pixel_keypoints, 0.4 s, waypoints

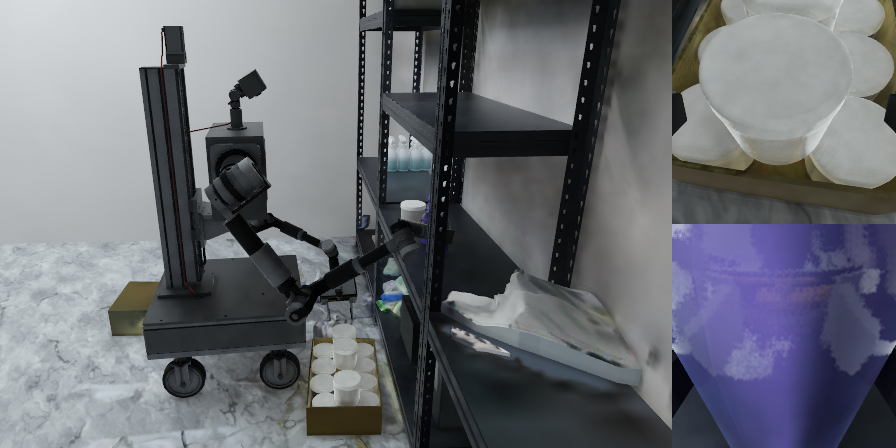R 338 32 1638, 56 8 82, 80 20 -57, 54. L 19 366 2000, 11 82 -55, -99 5 -13, 82. Camera 1241, 0 -94 -34

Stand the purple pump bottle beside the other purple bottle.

R588519504597520499609524509 L502617502493660502518658502
